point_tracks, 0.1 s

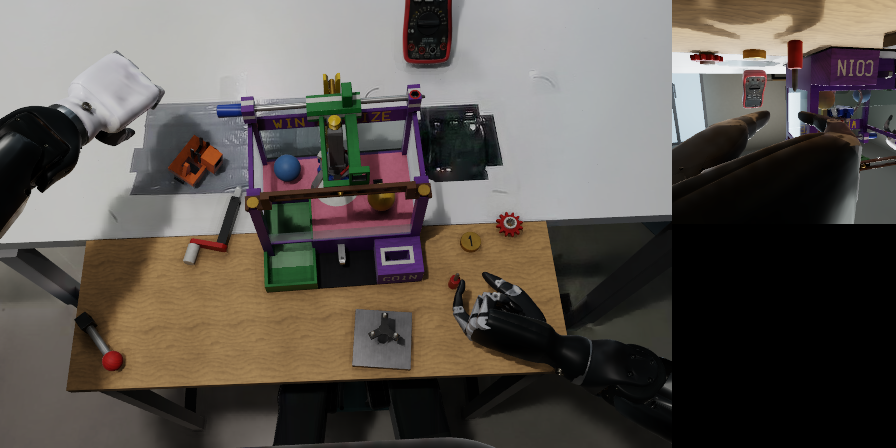R 185 75 837, -30 -74 60, -95 29 -11, 27, tips -6 87 168, -6 138 177, -16 97 119, -34 98 119, -51 98 109. L -268 -145 856, -15 8 99, 61 -78 15, 37, tips -14 90 170, -15 151 177, 1 103 122, 22 107 121, 38 110 118. Camera 872, -3 -40 -92
0: (516.4, 357.9, 0.765)
1: (490.3, 274.7, 0.839)
2: (458.0, 285.3, 0.834)
3: (-0.006, 0.087, 0.168)
4: (-0.006, 0.138, 0.177)
5: (-0.016, 0.097, 0.119)
6: (-0.034, 0.098, 0.119)
7: (-0.051, 0.098, 0.109)
10: (124.4, 93.6, 0.737)
11: (154.5, 102.8, 0.860)
12: (127.3, 134.4, 0.851)
13: (-0.014, 0.090, 0.170)
14: (-0.015, 0.151, 0.177)
15: (0.001, 0.103, 0.122)
16: (0.022, 0.107, 0.121)
17: (0.038, 0.110, 0.118)

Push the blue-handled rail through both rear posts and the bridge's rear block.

0: (503.8, 370.0, 0.797)
1: (481.2, 289.3, 0.874)
2: (446.1, 301.3, 0.869)
3: (-0.006, 0.088, 0.168)
10: (153.3, 105.3, 0.765)
11: (160.5, 107.3, 0.885)
12: (128.0, 137.5, 0.868)
14: (-0.015, 0.150, 0.177)
15: (0.001, 0.103, 0.121)
